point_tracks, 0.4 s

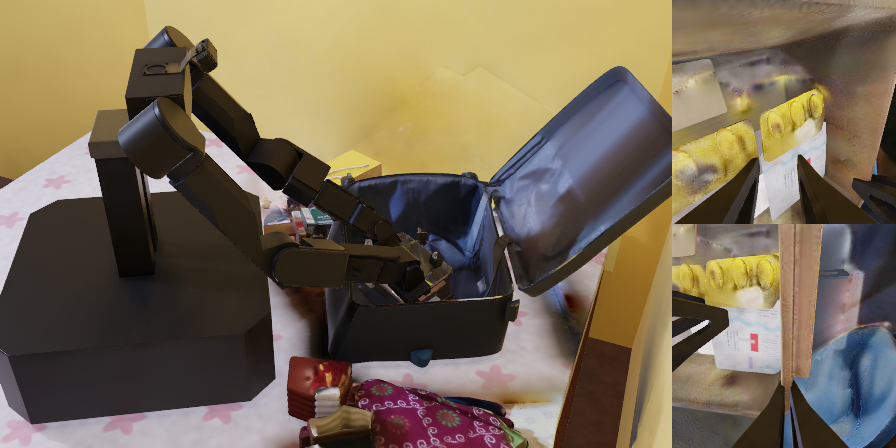R 192 194 1857, 20 61 77, 57 56 -60, 4. L 199 158 1942, 51 85 12, 20 1 -98, 29. Camera 1318, 0 -83 -56
0: (406.0, 274.5, 1.765)
1: (409.2, 298.2, 1.864)
2: (415.1, 304.1, 1.850)
10: (388.5, 245.2, 1.928)
11: (414.3, 284.7, 1.918)
12: (408.6, 283.0, 1.966)

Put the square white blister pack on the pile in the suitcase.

0: (406.1, 274.2, 1.765)
1: (409.8, 298.2, 1.863)
2: (414.8, 303.1, 1.851)
10: (389.0, 246.4, 1.924)
11: (415.2, 285.9, 1.911)
12: (409.5, 284.5, 1.960)
